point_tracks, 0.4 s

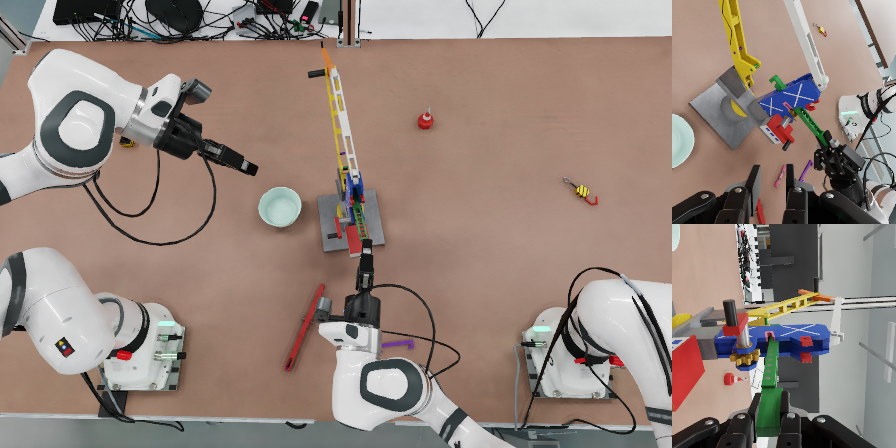R 68 49 875, 10 -92 39, 0 -39 -92, 20. L -173 -109 793, 74 34 58, 54 20 -82, 24. Camera 1060, -3 -38 -93
0: (363.0, 301.0, 0.828)
1: (366.6, 249.5, 0.893)
2: (367.9, 243.4, 0.856)
10: (190.7, 141.0, 0.724)
11: (252.6, 169.9, 0.775)
12: (244.5, 167.8, 0.811)

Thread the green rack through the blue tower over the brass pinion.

0: (360.0, 291.1, 0.836)
1: (364.1, 239.2, 0.891)
2: (364.7, 235.9, 0.873)
10: (190.6, 140.9, 0.724)
11: (252.5, 169.8, 0.775)
12: (244.4, 167.7, 0.811)
